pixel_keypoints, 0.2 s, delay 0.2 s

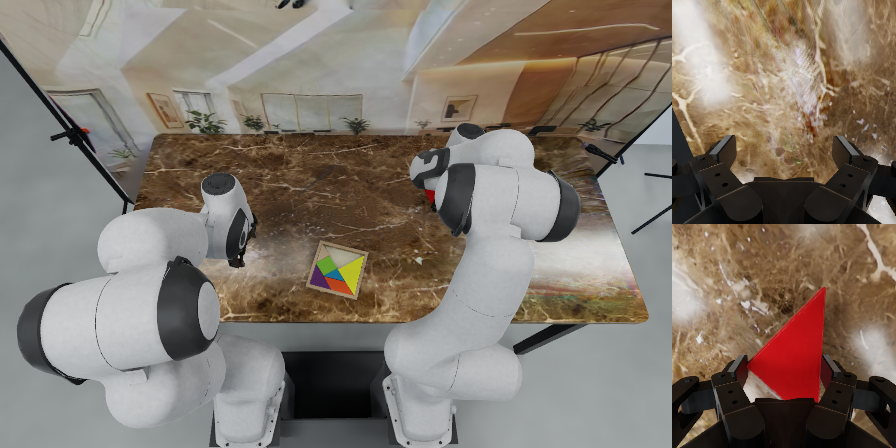R 334 -76 1292, -1 48 88, 50 -76 42, 64. L -249 72 1122, -1 48 88, 26 -85 47, 85. Camera 1144, 1 -48 -88

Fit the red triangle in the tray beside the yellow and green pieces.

R609435497598474504603459491 L403509500417517498406561502
